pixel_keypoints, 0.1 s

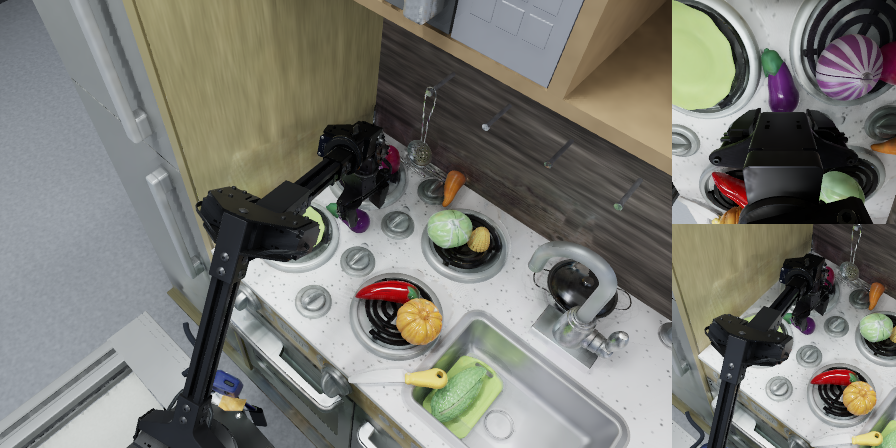R 42 -24 847, 1 58 82, 76 -54 37, 46. Camera 724, 1 -58 -82

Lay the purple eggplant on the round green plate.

R531403505513496506541465503
